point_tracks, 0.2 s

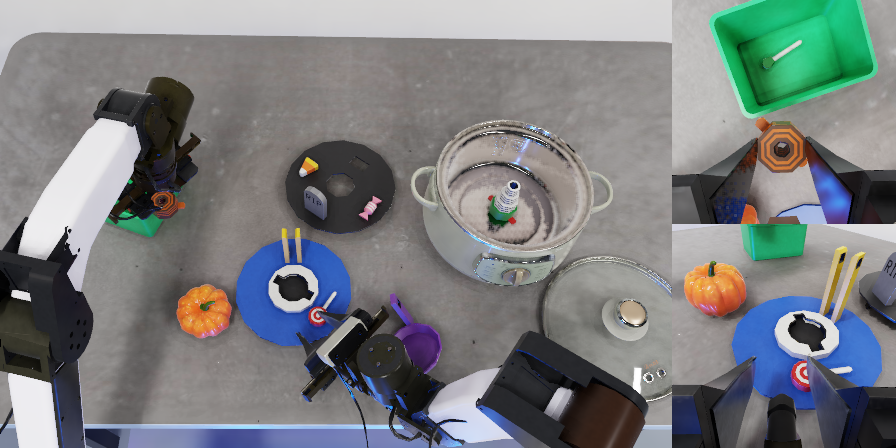R -35 153 900, -66 -35 67, 69 -63 35, 41. L -266 -40 920, -19 33 92, 62 -69 38, 40. Camera 904, 1 -48 -88
0: (368.4, 369.0, 0.820)
1: (297.6, 342.0, 0.890)
2: (326.8, 313.2, 0.911)
10: (153.7, 164.2, 0.809)
11: (174.4, 184.8, 0.931)
12: (145.7, 211.1, 0.908)

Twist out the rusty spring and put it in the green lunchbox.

0: (365.8, 361.5, 0.794)
1: (291.8, 335.6, 0.862)
2: (323.2, 304.7, 0.885)
10: (144.0, 153.6, 0.812)
11: (155.3, 185.3, 0.926)
12: (146.0, 194.3, 0.918)
